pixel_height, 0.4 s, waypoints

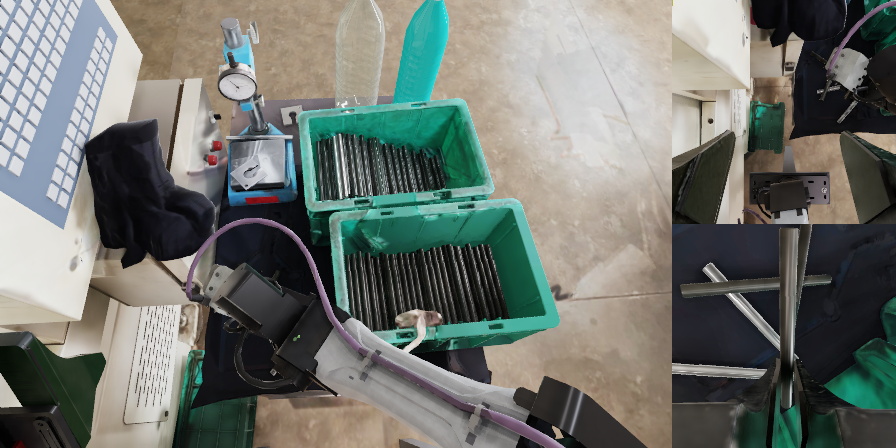R -80 638 156, -34 83 44, 39 -31 87, 10. L -246 337 35, -4 59 81, 100 0 4, 87. Camera 706, 0 90 44, 100 0 0

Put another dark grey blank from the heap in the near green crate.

R310284177490545507490 L035365369500500500501
